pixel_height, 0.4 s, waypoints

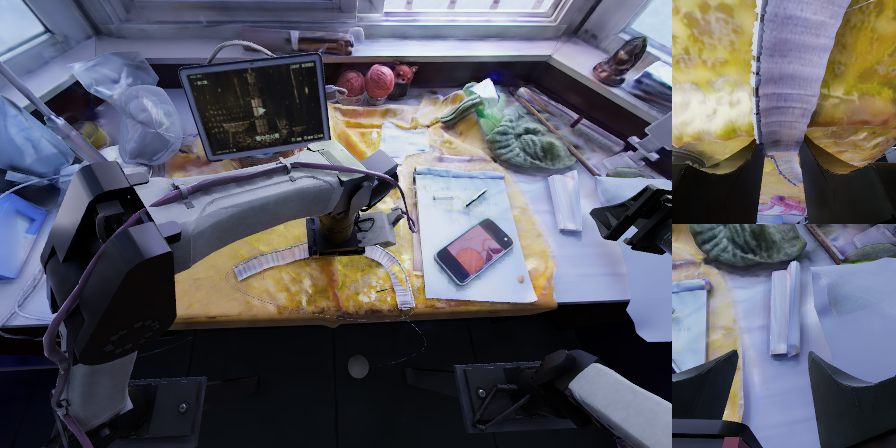R 510 432 237, 12 44 89, 99 5 -16, 66. L -32 529 205, -3 100 0, 11 0 -99, 29. Camera 547, 1 90 44, 100 -2 0

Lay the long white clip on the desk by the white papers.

R618215114500500500501 L314248022499500499492
